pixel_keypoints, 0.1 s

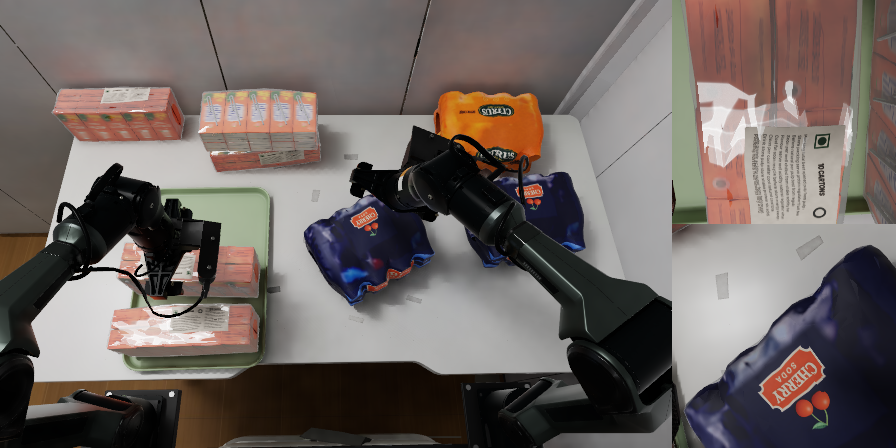R 85 -50 748, -23 2 97, 93 30 22, 100. L -266 66 751, -2 42 91, 1 91 -42, 100. Camera 862, 2 -40 -92

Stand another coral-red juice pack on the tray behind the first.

R577446500 L321512512339599515348506508
